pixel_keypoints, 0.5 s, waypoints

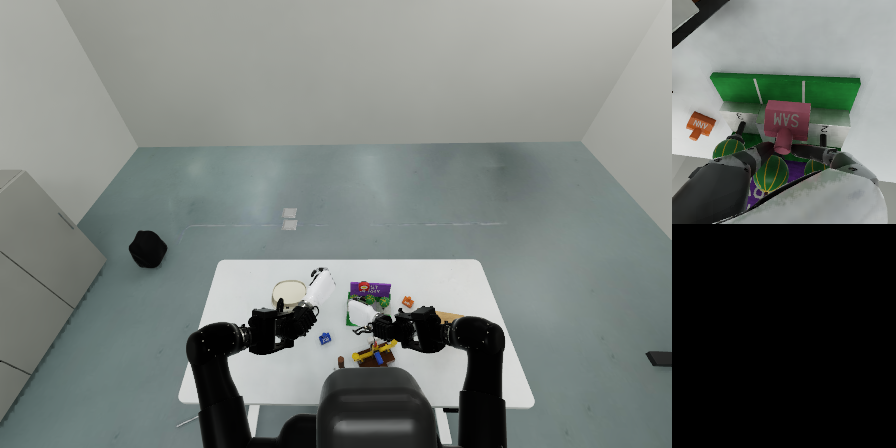R 106 328 1173, 25 23 94, -97 2 26, 13, tips -25 138 199, -32 170 213, -39 127 163, -60 130 156, -81 134 150. L -61 212 1124, -19 9 98, 84 -50 21, 22, tips 29 116 189, 30 175 200, 37 127 148, 58 132 141, 79 136 135. Camera 1126, -3 -68 -73

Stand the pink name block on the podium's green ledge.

R525632514534631514529630511t500500500i500500500 L488595500489583501477595499t500501500i500499500
